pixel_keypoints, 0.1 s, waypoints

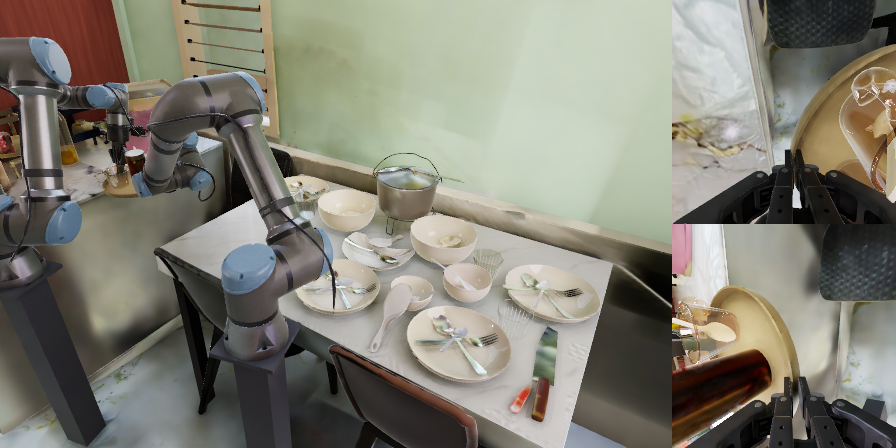R -645 -127 1575, -56 46 68, 62 78 -2, 10. L -827 -202 1691, -3 98 21, 77 16 -62, 5. Camera 769, 0 -87 -50

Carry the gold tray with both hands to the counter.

R325418509315441508318448508 L280374509283420510281420506
